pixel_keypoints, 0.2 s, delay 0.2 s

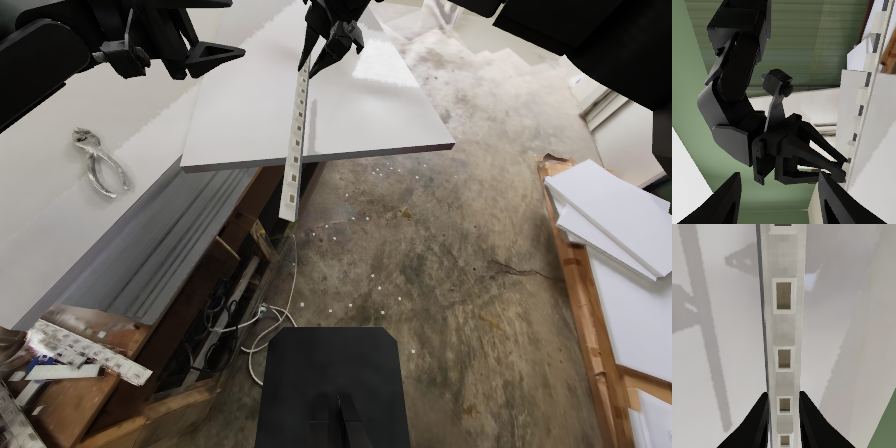R -51 -276 377, -61 40 69, -80 -28 -54, 18. L -140 -255 280, 100 2 4, -5 49 87, 47. Base. Camera 513, 3 -50 -87

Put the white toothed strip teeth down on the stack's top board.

R527159499462246406454226416 L300203500404258506382153492 B500500500
